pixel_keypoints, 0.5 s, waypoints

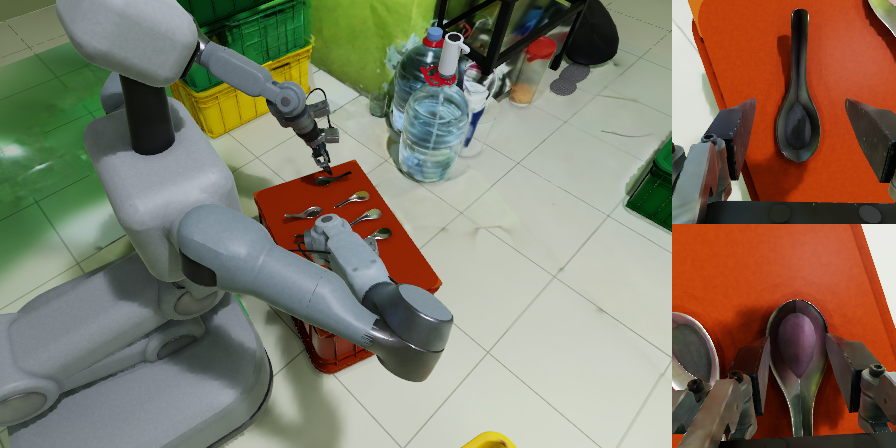R 55 199 1190, 21 58 79, 10 79 -61, 37. L -21 -186 1418, 37 53 76, 11 79 -61, 58. Camera 1318, 0 -61 -79

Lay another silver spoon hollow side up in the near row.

R511558472518581472520604476 L479378500495430497493402502
